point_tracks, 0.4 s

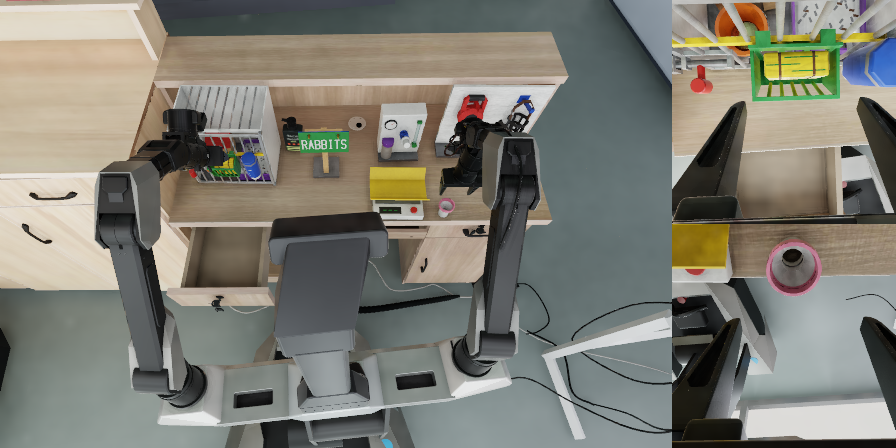R 326 -88 1015, 2 42 91, 100 -1 -1, 70. L -323 -173 970, 4 -16 99, 100 2 -4, 67. Camera 997, -2 -46 -89
0: (469.0, 167.1, 0.906)
1: (438.8, 191.8, 1.015)
2: (471.9, 191.5, 1.014)
10: (193.0, 156.8, 0.852)
11: (228.7, 157.7, 0.968)
12: (195.7, 157.3, 0.971)

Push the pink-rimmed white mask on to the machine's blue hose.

0: (467.2, 166.6, 0.914)
1: (437.7, 192.2, 1.022)
2: (470.7, 191.7, 1.021)
10: (192.9, 156.9, 0.852)
11: (228.6, 157.6, 0.968)
12: (195.8, 157.3, 0.971)
